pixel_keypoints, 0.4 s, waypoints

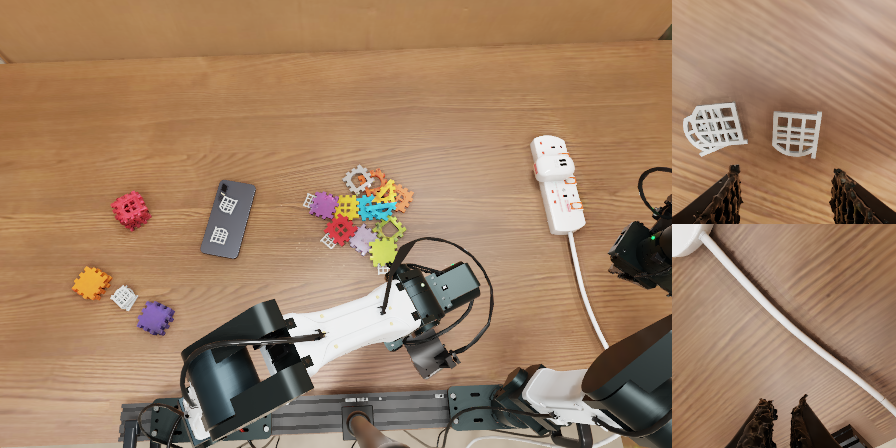R 458 73 779, 0 34 94, 77 60 -22, 6. L 118 173 846, 7 31 95, -85 52 -10, 41. Camera 908, -1 -33 -94

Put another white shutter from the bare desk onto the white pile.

R829535500776561500788573501 L575639526556663523582639523
